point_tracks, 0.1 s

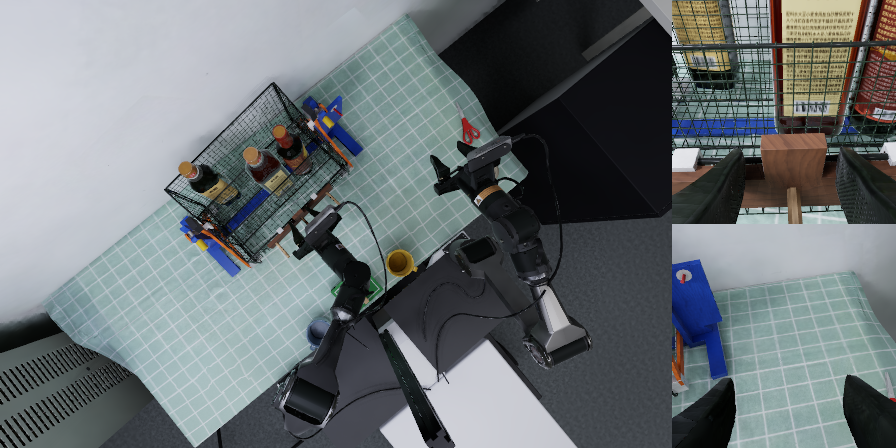R 241 -151 803, -37 -70 61, 89 -46 2, 59. L -87 -14 922, -60 -60 53, 72 -70 4, 47. Camera 1085, 0 -4 -100
0: (481.9, 189.8, 0.729)
1: (431.7, 162.3, 0.802)
2: (464.2, 145.7, 0.803)
10: (329.6, 248.9, 0.859)
11: (310.4, 208.8, 0.923)
12: (291.0, 227.6, 0.921)

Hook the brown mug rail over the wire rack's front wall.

0: (482.0, 189.7, 0.729)
1: (431.6, 162.3, 0.802)
2: (464.4, 145.5, 0.803)
10: (337.3, 258.1, 0.835)
11: (317.4, 215.7, 0.897)
12: (297.3, 234.7, 0.896)
